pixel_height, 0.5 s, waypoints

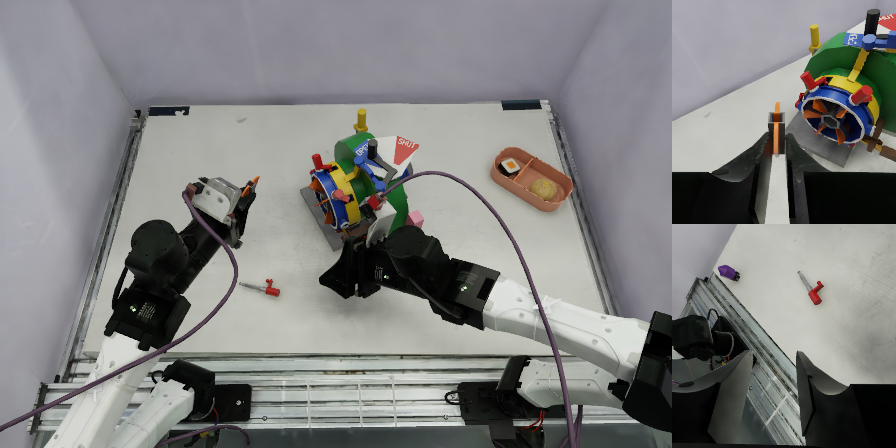R -22 751 342, -80 40 45, 60 57 56, 36. L -163 641 436, 50 -1 87, 86 18 -48, 11. Camera 971, -2 86 51, 100 2 0

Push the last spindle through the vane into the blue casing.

R313282164549472497493 L249198314536529540489
